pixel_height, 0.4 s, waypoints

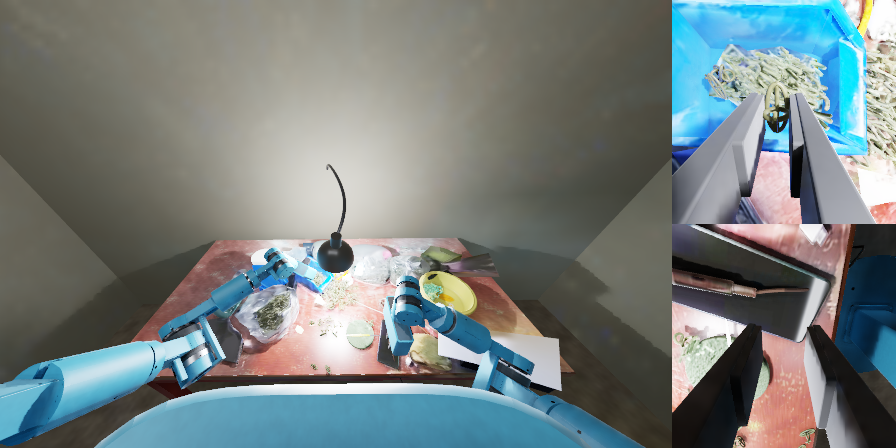R 182 696 318, 1 100 1, 1 1 -100, 24. L -137 692 625, 29 83 48, 85 1 -53, 13. Base. Camera 798, -1 55 83, 100 1 0

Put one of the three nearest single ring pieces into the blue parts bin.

R391342102499500500501 L311269077497497498493 B500500500
